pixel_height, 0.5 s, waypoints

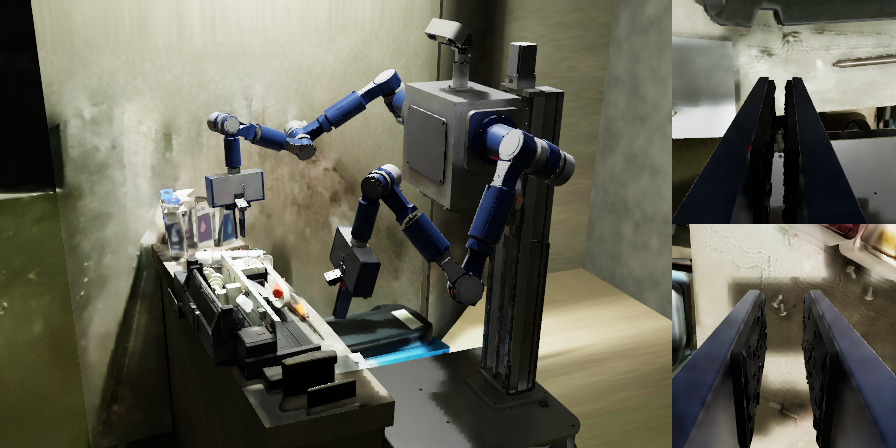R -273 744 1964, 4 100 -7, -88 0 -48, 14. L 9 742 1470, -22 97 10, -32 -16 93, 3. Camera 841, 0 34 94, 100 0 0

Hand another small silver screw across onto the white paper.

R237254026509482505499 L348342047483497497497
